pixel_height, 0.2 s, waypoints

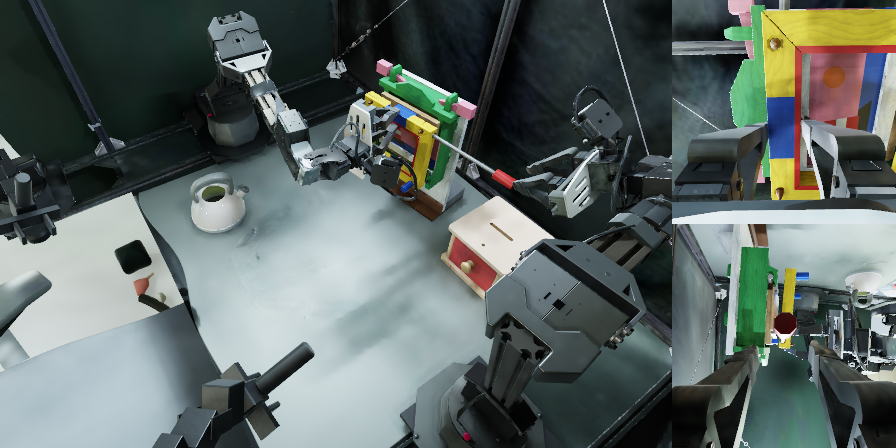R 304 498 525, -59 49 64, -72 4 -69, 36. L 108 517 710, 74 4 67, -4 100 -2, 25. Camera 794, -1 76 65, 100 1 0

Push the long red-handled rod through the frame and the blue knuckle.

R523180289499501502501 L395118279499500500475
